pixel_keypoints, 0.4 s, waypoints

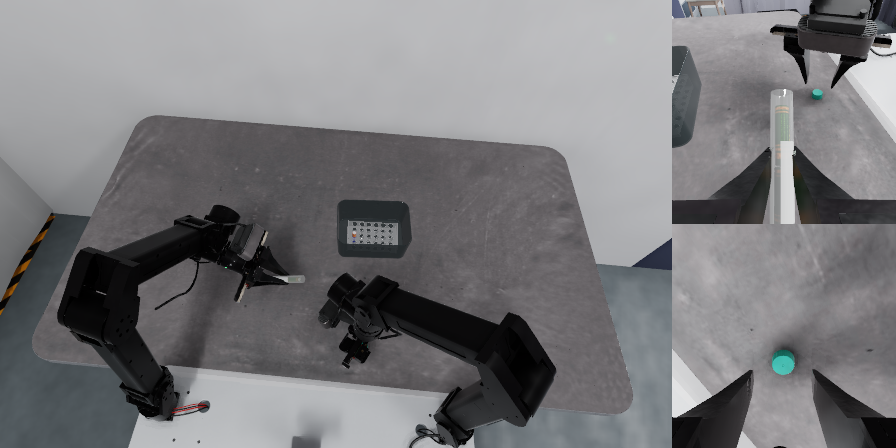R 62 259 903, -3 53 85, 56 -70 46, 45. L -116 121 900, 87 42 25, -25 82 -52, 16. Camera 942, 3 -54 -84

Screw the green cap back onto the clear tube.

R533655531520700525536661528 L398549500446587504449576495
